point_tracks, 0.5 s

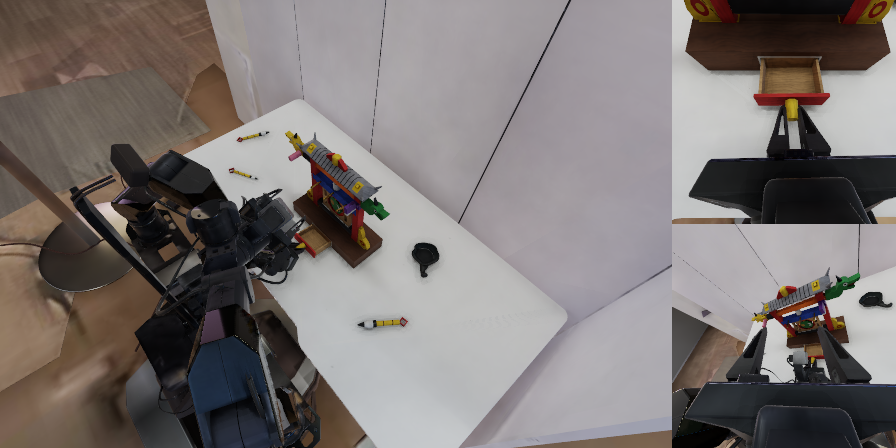R -94 -33 709, 52 -53 66, 64 76 10, 69. L -104 68 1008, 59 -6 81, 66 62 -43, 16. Camera 900, 0 -57 -82
0: (247.0, 241.4, 0.629)
1: (273.9, 189.9, 0.704)
2: (303.4, 224.3, 0.713)
10: (267.7, 253.5, 0.911)
11: (303.1, 252.2, 1.000)
12: (295.3, 244.1, 1.016)

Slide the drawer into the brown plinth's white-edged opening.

0: (247.1, 241.4, 0.629)
1: (273.9, 189.7, 0.704)
2: (303.6, 224.4, 0.713)
10: (267.1, 257.0, 0.919)
11: (301.6, 251.5, 1.008)
12: (297.3, 246.9, 1.017)
